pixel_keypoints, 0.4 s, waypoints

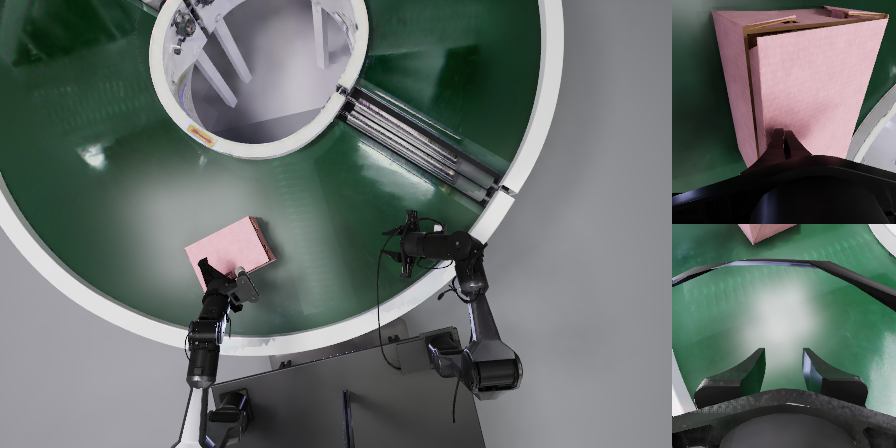R 131 48 1063, -67 -2 74, 9 -100 5, 37. L -273 135 1058, 2 -50 87, -40 -80 -45, 0. Camera 1189, 1 -4 -100

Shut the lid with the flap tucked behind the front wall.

R590532500550547500552510500 L383624513393575512397583512
